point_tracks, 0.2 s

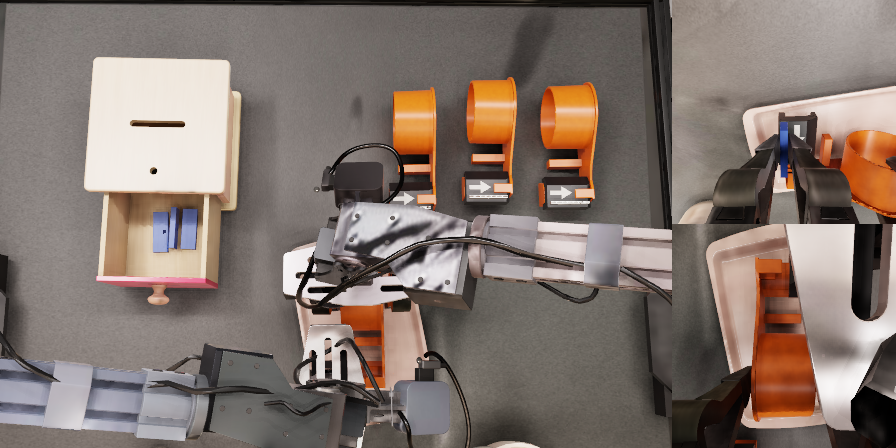R 28 85 755, 6 33 94, -100 3 5, 47. L -5 184 755, 8 14 99, -2 -99 14, 6. Camera 833, 2 -16 -99
0: (358.4, 272.8, 0.642)
1: (392.3, 301.0, 0.753)
2: (331.3, 302.3, 0.757)
10: (320.6, 405.5, 0.637)
11: (331.3, 380.2, 0.757)
12: (331.7, 404.4, 0.753)

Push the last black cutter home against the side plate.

0: (358.0, 272.7, 0.641)
1: (371.1, 302.0, 0.753)
2: (350.9, 302.4, 0.754)
10: (320.3, 405.8, 0.647)
11: (330.3, 383.0, 0.767)
12: (330.7, 401.5, 0.764)
